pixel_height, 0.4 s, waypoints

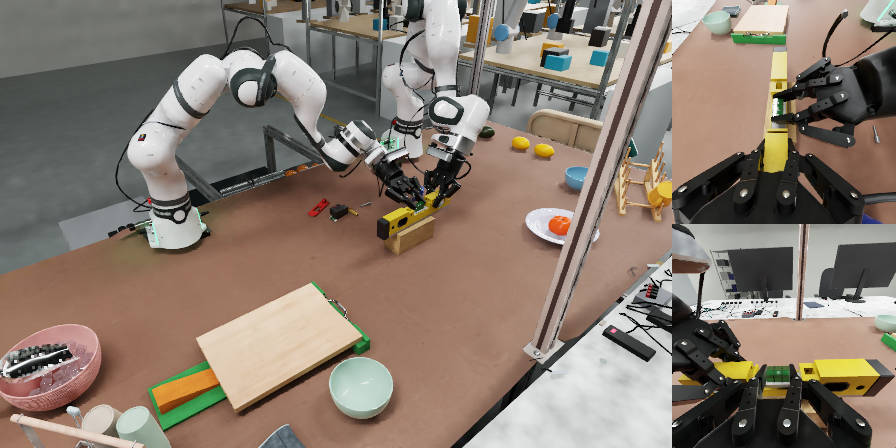R 249 726 1218, 58 42 -70, -77 0 -63, 38. L 300 741 1254, -43 83 -36, -63 2 78, 33. Camera 857, -1 55 84, 100 1 0

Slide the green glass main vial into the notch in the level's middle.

R412199141500500500512 L430202117500501501467
